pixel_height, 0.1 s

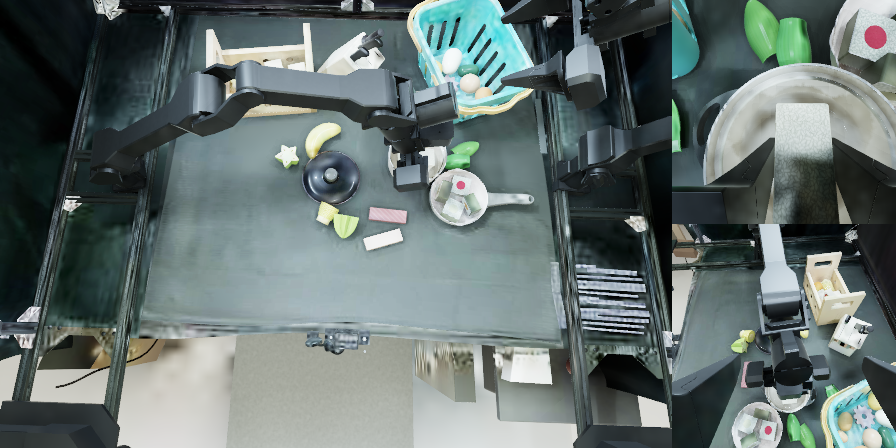R 215 401 327, -76 64 8, 12 1 99, 86. L 167 721 331, 44 90 3, -1 4 -100, 31. Camera 766, 0 97 25, 100 0 0

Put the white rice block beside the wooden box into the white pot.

R512048364 L417158033500500502469
